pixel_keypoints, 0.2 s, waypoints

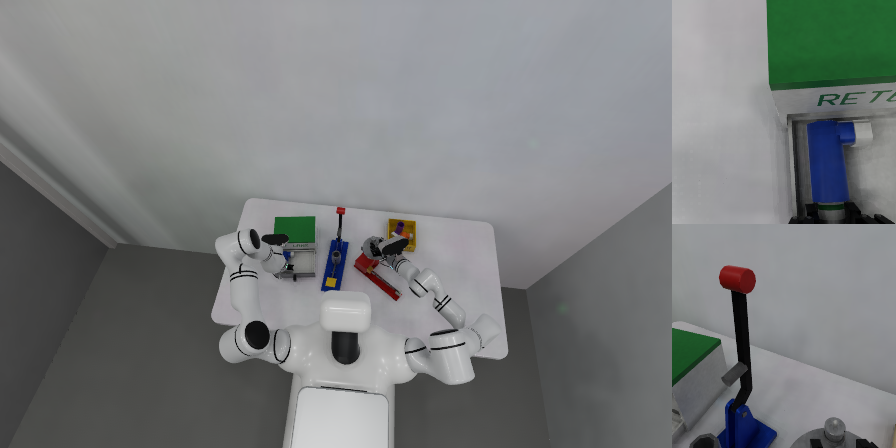R 160 78 1368, -32 -33 89, 92 -33 20, 31. L -217 190 1455, -4 26 96, 100 1 4, 26. Camera 1379, 0 -51 -86

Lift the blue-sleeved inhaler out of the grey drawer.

R557547476536532476550523478 L445562500452568500445568500
